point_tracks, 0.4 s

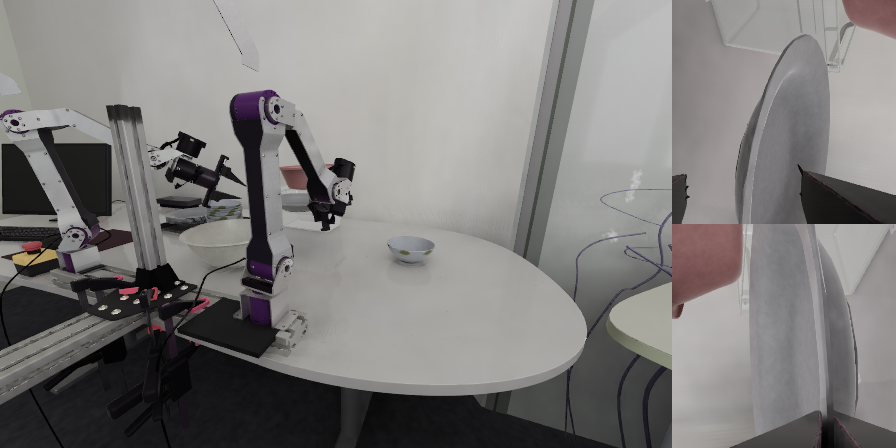R -77 -60 854, -44 3 90, 13 99 3, 3. L -307 -106 877, 71 28 64, 35 -94 2, 39. Camera 348, 0 -96 -27
0: (327.4, 200.8, 0.746)
1: (311.0, 201.1, 0.853)
2: (312.0, 208.6, 0.854)
10: (201.7, 176.4, 0.800)
11: (243.5, 182.4, 0.878)
12: (236.9, 199.6, 0.877)

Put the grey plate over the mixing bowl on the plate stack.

0: (327.5, 201.7, 0.747)
1: (310.5, 203.0, 0.854)
2: (311.3, 209.3, 0.854)
10: (206.3, 178.7, 0.786)
11: (249.1, 182.3, 0.859)
12: (243.3, 200.4, 0.861)
